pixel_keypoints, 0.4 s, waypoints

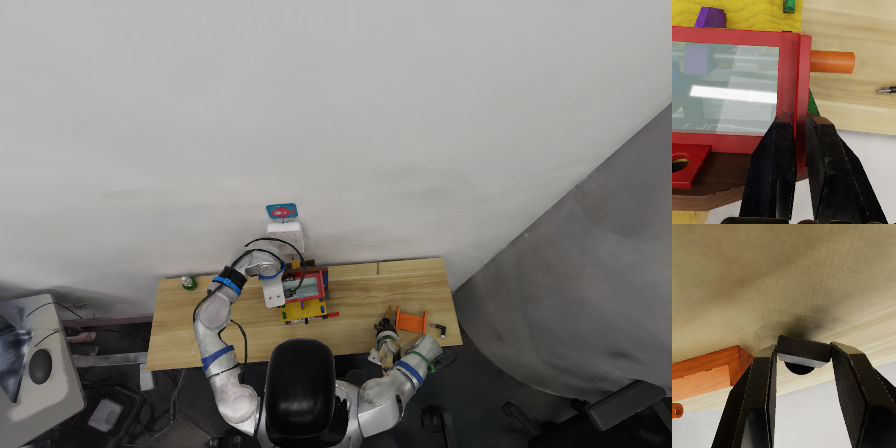R 161 325 1161, 6 -22 97, -91 -42 -4, 27. L -168 173 993, -1 49 87, -99 14 -9, 6. Camera 1205, 2 -43 -90

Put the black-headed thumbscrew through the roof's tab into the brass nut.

R548676500555653497544647502 L433569500437594500443592500
